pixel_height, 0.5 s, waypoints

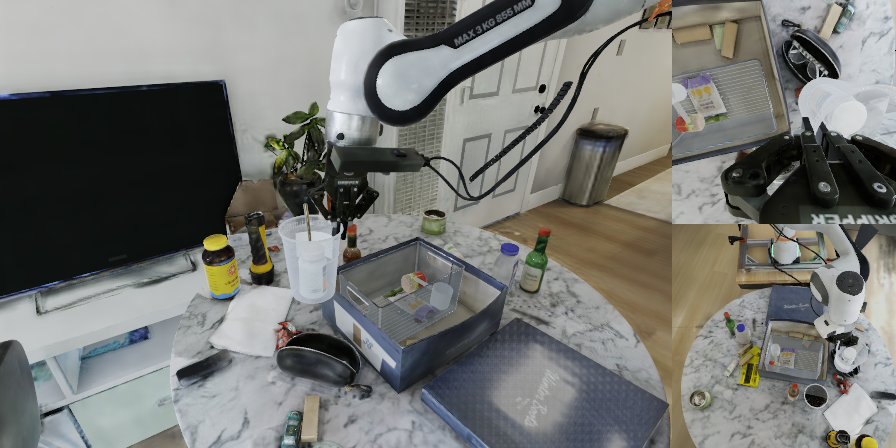R -1 314 586, -12 99 -5, -93 -13 -35, 9. Camera 587, -1 45 89, 100 2 0

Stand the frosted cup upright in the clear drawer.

R400212282498498502491
